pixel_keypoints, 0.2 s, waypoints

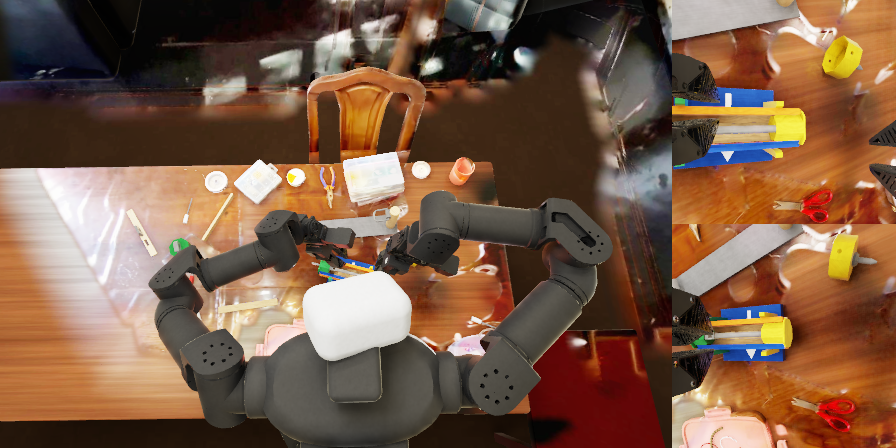R 115 121 1123, -26 31 91, -26 89 -38, 12. L 24 110 1247, 48 42 77, -27 90 -33, 14. Camera 1325, 0 -33 -94

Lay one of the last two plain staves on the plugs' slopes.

R557550500543559498540571501 L477537492495572489500546496
